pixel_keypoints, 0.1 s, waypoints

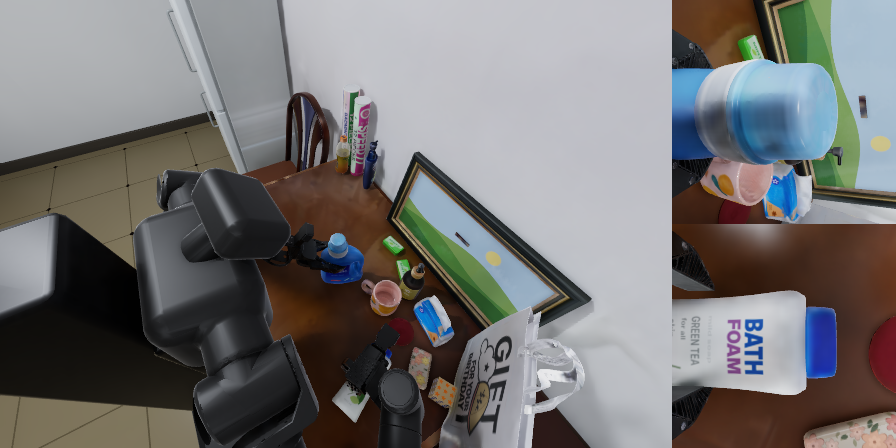R 77 461 771, 1 59 81, 77 51 -38, 83. L 22 120 900, 89 22 41, 8 80 -60, 57. Camera 949, 0 -60 -80

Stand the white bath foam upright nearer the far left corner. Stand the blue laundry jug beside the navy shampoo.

R527719500517711495535734516 L475535515508549533505534507
